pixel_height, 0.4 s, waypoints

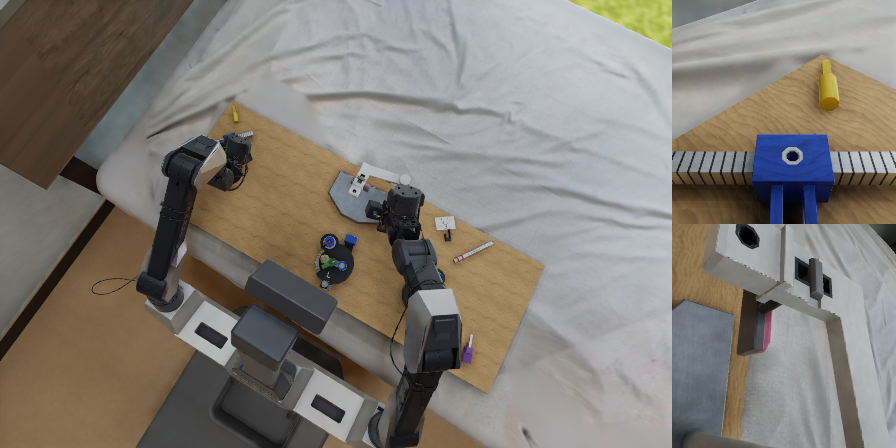R 137 947 289, -3 73 68, 32 -64 70, 34. L -330 1180 519, -19 71 68, 96 -1 28, 42. Camera 1229, 0 97 23, 100 0 0

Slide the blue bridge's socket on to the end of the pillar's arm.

R389198282500500500499 L233148030499499502499
